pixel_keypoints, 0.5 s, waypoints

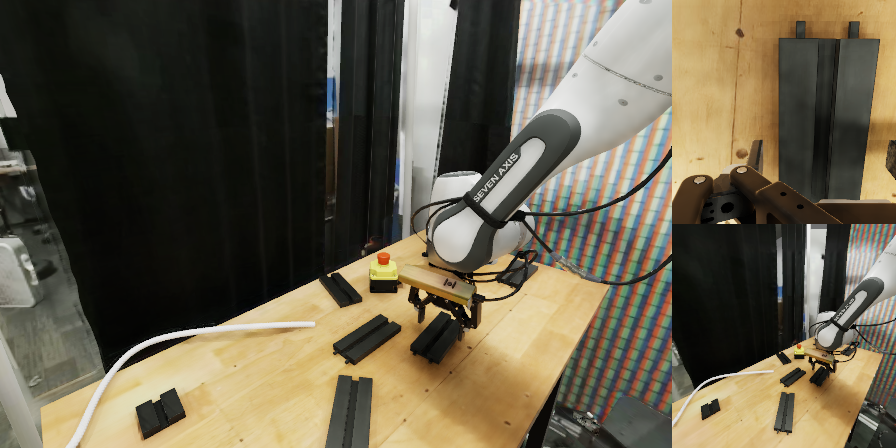R 228 232 716, 1 94 35, -75 -22 62, 88. Camera 497, -2 -94 -35

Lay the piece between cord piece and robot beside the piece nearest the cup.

R609593509626679511582649505
